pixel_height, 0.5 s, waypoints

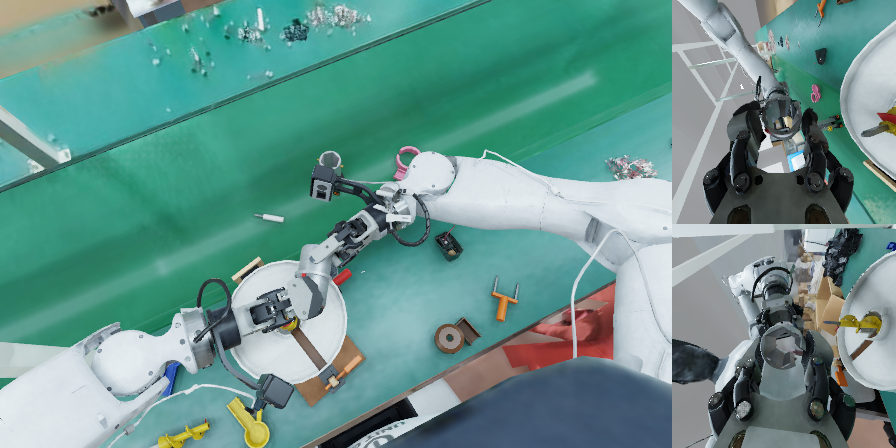R -34 611 146, -79 -14 -60, -11 99 -9, 55. L -41 607 91, 88 30 36, -30 95 -4, 53. Camera 910, 0 95 33, 100 0 0

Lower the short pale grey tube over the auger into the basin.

R319260298500500500513 L307299303496499500459
